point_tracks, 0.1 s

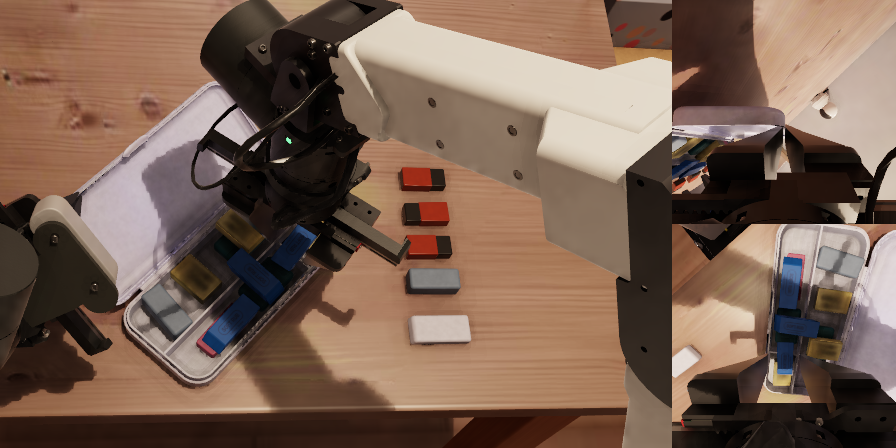R -36 16 720, -14 46 88, -84 -52 14, 34. L -204 -15 682, 16 -54 83, -50 -77 -40, 2. Camera 696, 15 -46 -88
0: (308.3, 167.2, 0.615)
1: (318.7, 261.5, 0.717)
2: (263.2, 226.5, 0.724)
10: (-7.6, 301.1, 0.583)
11: (58.7, 193.5, 0.678)
12: (76.7, 216.0, 0.687)

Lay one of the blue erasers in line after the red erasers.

0: (301.5, 176.6, 0.624)
1: (312.2, 269.0, 0.725)
2: (258.6, 233.3, 0.733)
10: (-7.7, 301.1, 0.583)
11: (59.6, 194.5, 0.678)
12: (75.9, 214.8, 0.686)
